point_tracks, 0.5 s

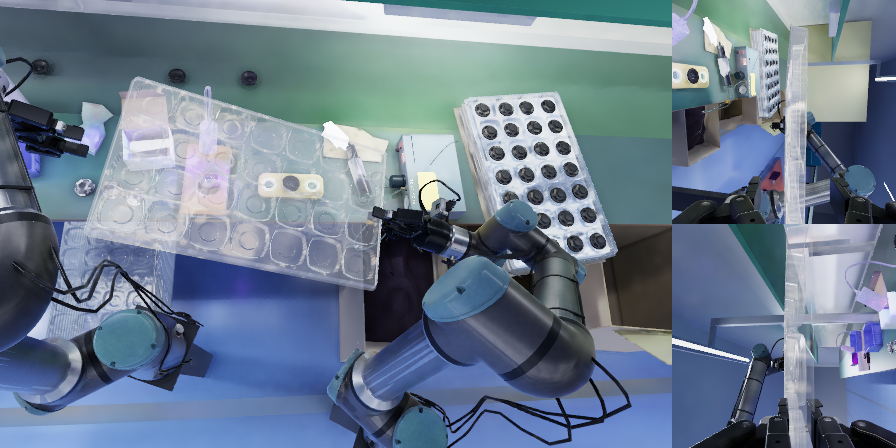R 86 -20 973, -91 -31 -27, -36 29 88, 19. L -450 -143 798, 93 22 31, 36 -30 -88, 60. Camera 1180, 14 -33 -93
0: (423.7, 231.7, 1.006)
1: (379.8, 211.7, 0.956)
2: (371.9, 217.3, 0.990)
10: (2.2, 123.2, 0.761)
11: (77.5, 132.0, 0.763)
12: (83.6, 152.7, 0.833)

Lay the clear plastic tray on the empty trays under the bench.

0: (423.7, 231.7, 1.006)
1: (377.9, 213.1, 0.964)
2: (373.8, 216.0, 0.982)
10: (45.4, 132.4, 0.777)
11: (119.2, 141.5, 0.780)
12: (121.5, 160.1, 0.847)
